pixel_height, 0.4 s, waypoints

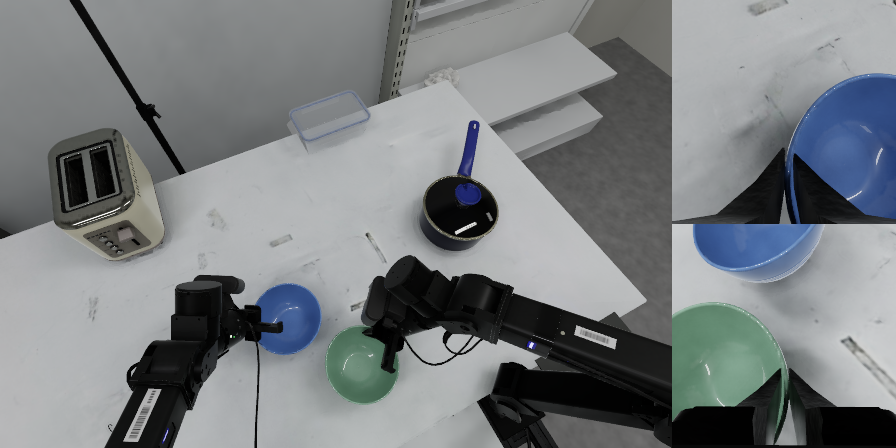R 63 686 140, -56 83 -5, 29 25 92, 6. L -147 686 174, 28 83 49, 96 -25 -14, 6. Camera 763, 0 88 47, 100 0 0

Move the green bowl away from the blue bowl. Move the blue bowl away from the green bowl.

R370331081500500499494 L256313082499500500494
